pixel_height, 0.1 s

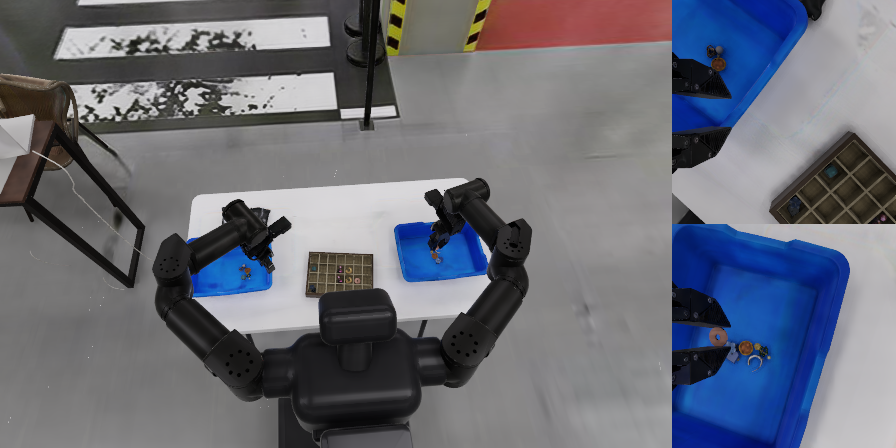R 367 1330 668, 0 100 0, 92 0 38, 21. L -250 1327 585, 1 100 3, 69 1 -73, 31. Camera 1437, 0 87 50, 100 0 0

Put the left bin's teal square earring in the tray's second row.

R437246111500500501495 L243269098498539503501
